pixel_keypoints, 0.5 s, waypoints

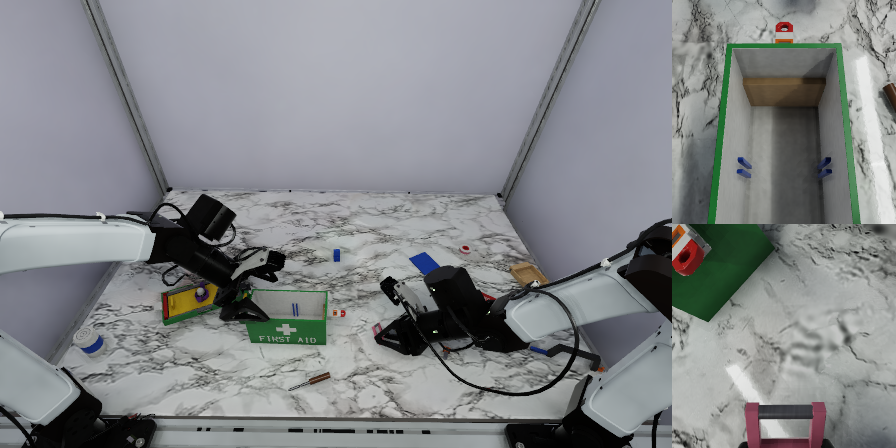R 98 231 673, -75 35 56, 57 -8 82, 27. L -136 145 651, 70 55 45, -2 65 -76, 93. Camera 643, 1 -76 -65

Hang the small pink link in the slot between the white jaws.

R590627566532647532533638501 L380564500426647496437574503
